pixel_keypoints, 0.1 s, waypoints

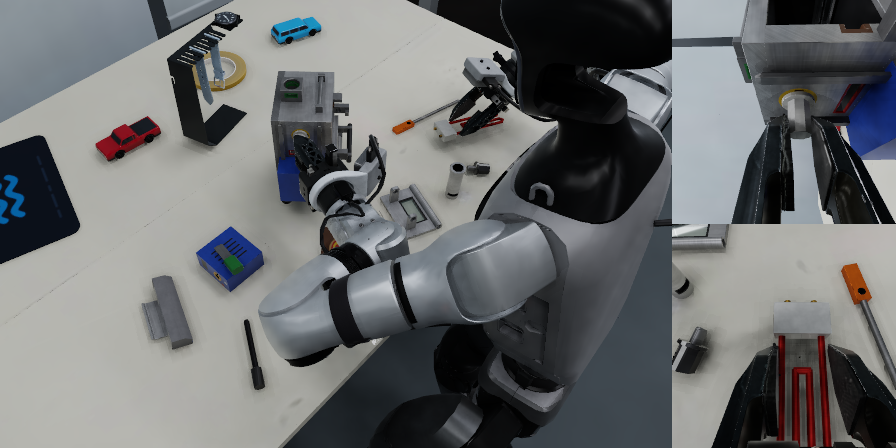R 217 -176 994, -68 63 37, -37 -73 57, 33. L -51 -108 788, -47 -69 56, 0 63 78, 13. Camera 711, 0 -61 -79

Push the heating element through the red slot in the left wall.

R677274498626354508620343489 L504469499463392494463377507
